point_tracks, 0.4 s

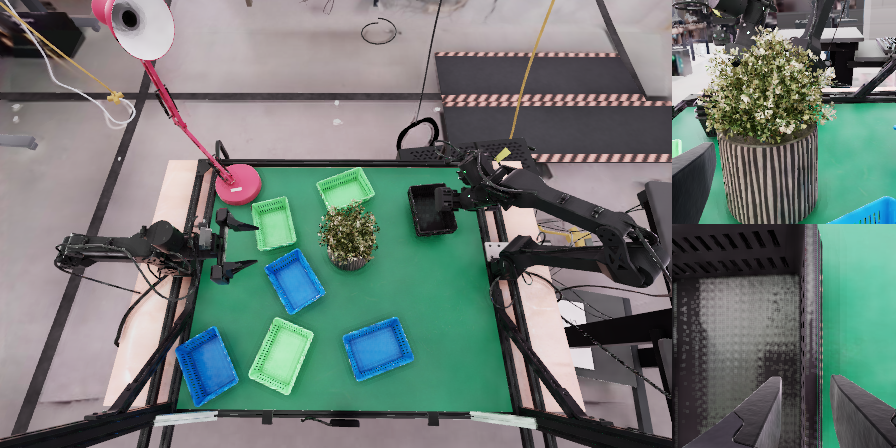R 337 -57 927, -21 9 97, 98 -1 22, 19. L -199 50 771, 100 -5 1, 5 93 -36, 79. Camera 922, -1 -40 -92
0: (478.7, 197.4, 0.810)
1: (445.8, 204.3, 0.923)
2: (458.0, 204.3, 0.931)
10: (203.8, 247.3, 0.770)
11: (252.7, 264.6, 0.753)
12: (254.4, 225.7, 0.789)

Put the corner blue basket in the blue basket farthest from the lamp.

0: (484.4, 196.3, 0.789)
1: (449.2, 203.6, 0.901)
2: (463.1, 203.6, 0.910)
10: (200.1, 249.7, 0.766)
11: (248.9, 264.2, 0.762)
12: (252.3, 241.3, 0.784)
